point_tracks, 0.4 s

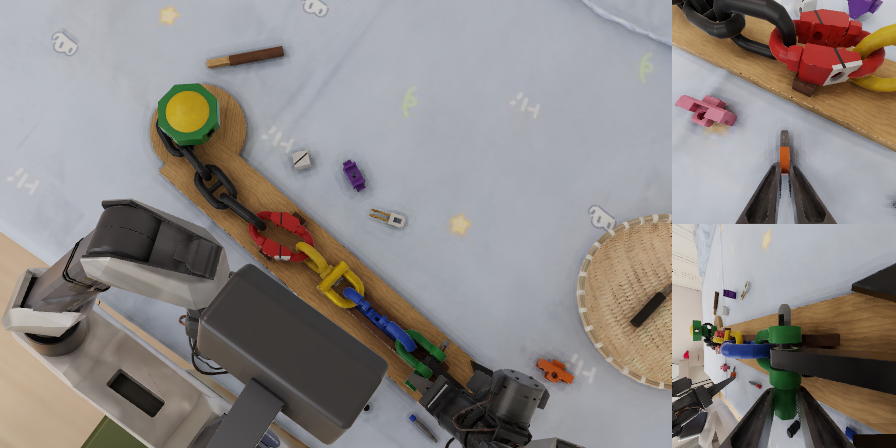R 124 240 1105, -53 -31 79, 54 59 60, 20. L -152 127 1163, 5 -13 99, 98 21 -2, 8. Camera 1190, 0 -18 -98
0: (471.7, 425.1, 1.011)
1: (411.6, 376.8, 1.093)
2: (424.3, 389.1, 1.118)
10: (225.2, 324.0, 1.044)
11: (248.9, 305.8, 1.163)
12: (231.4, 302.1, 1.163)

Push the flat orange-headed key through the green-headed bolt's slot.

0: (471.8, 425.2, 1.011)
1: (415.0, 379.9, 1.099)
2: (421.3, 386.0, 1.111)
10: (222.2, 323.6, 1.011)
11: (245.2, 303.8, 1.129)
12: (232.5, 301.3, 1.130)
